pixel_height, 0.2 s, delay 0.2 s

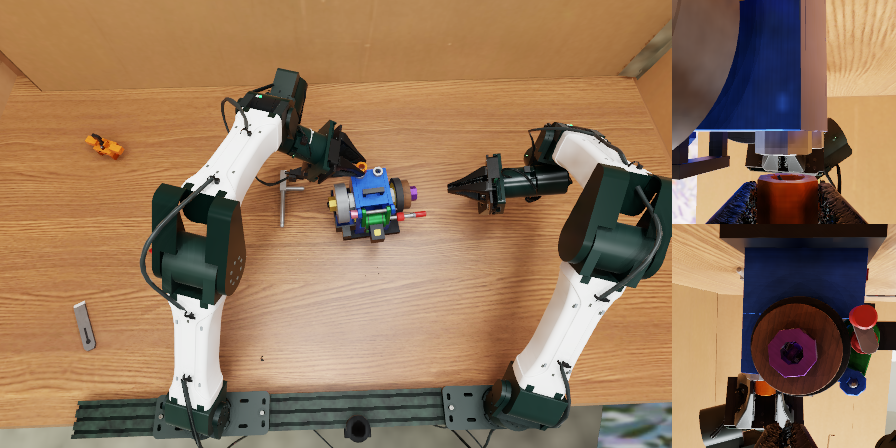R 237 673 341, -95 32 6, -4 5 -100, 0. L 48 639 369, 86 50 -10, 12 -1 99, 20. Camera 785, 1 93 37, 100 -1 0

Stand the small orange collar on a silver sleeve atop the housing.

R454188112 L357170137499499501480
